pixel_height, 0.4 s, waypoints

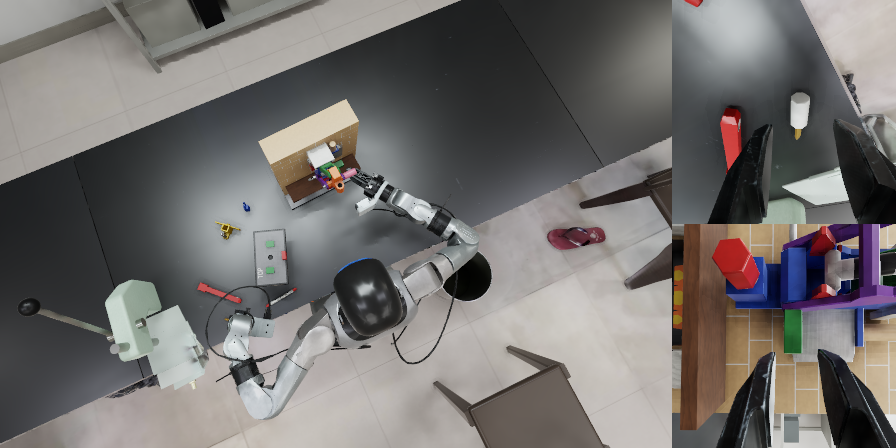R 31 1032 378, -85 0 52, -1 -100 0, 25. L -284 1145 -32, -25 97 3, -16 -1 -99, 36. Camera 1189, -1 98 22, 100 1 0

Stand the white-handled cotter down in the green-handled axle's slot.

R350172156500500500501 L240322017501499499501
